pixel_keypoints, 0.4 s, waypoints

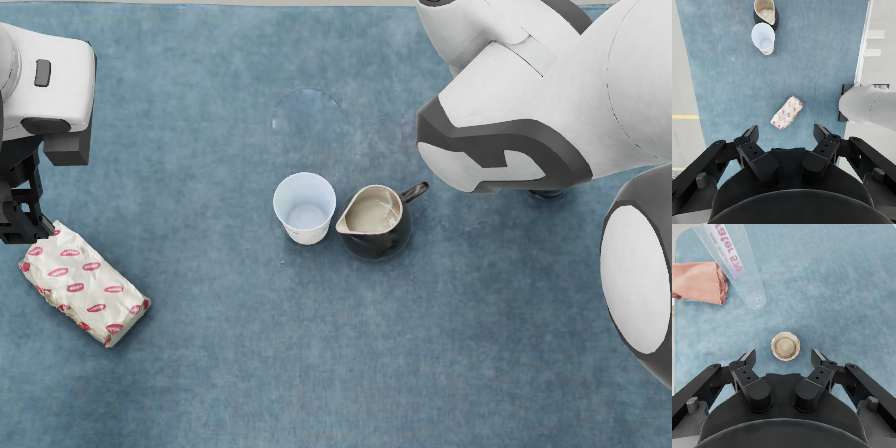R 244 -90 1013, 44 39 81, -25 92 -31, 85. L -259 -38 765, 1 35 94, 2 94 -35, 85. Camera 1006, 0 -33 -94

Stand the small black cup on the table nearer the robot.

R685345540716359537702474537
